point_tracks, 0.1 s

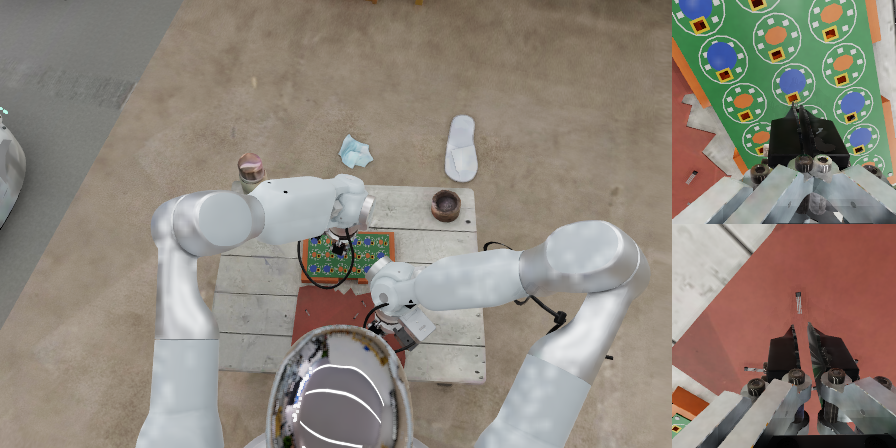R 109 248 1278, -1 45 89, -75 59 -30, 8. L 22 67 1364, 3 39 92, 38 -86 35, 3. Camera 1602, -1 -46 -89
0: (389.1, 317.2, 1.171)
1: (388.6, 328.9, 1.283)
2: (379.6, 337.0, 1.274)
10: (344.2, 233.3, 1.253)
11: (346.6, 247.8, 1.367)
12: (343.1, 255.9, 1.360)

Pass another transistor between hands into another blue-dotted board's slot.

0: (388.3, 318.1, 1.178)
1: (388.3, 330.2, 1.289)
2: (380.2, 339.2, 1.280)
10: (344.8, 233.8, 1.257)
11: (347.5, 248.7, 1.371)
12: (344.5, 256.0, 1.364)
